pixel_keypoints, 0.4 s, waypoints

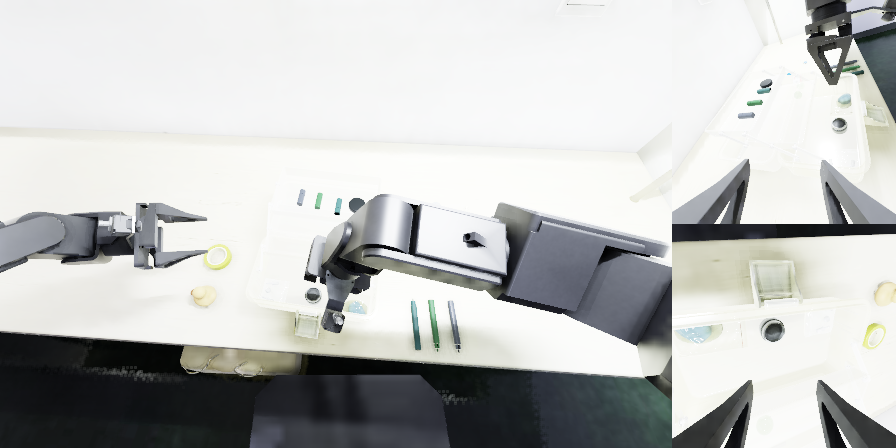R -22 97 541, -36 42 83, -92 -31 -24, 49. L -236 20 519, 94 -3 35, 10 98 -19, 54. Base. Camera 645, -1 -52 -86

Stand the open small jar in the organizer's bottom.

done
